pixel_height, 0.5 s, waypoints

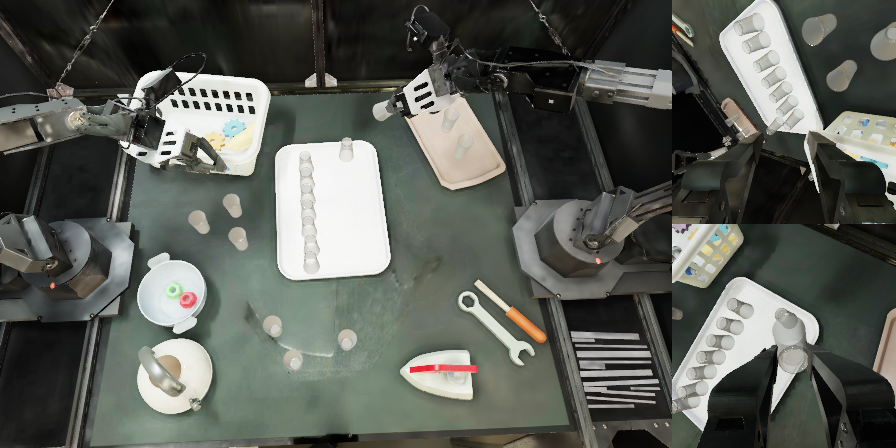R 109 640 520, -57 75 34, 74 28 61, 25. L -208 657 400, 66 74 13, -73 59 35, 51. Camera 842, 0 91 41, 100 0 0

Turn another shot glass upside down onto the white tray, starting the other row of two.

R358135132472546464494 L184217108517503552501
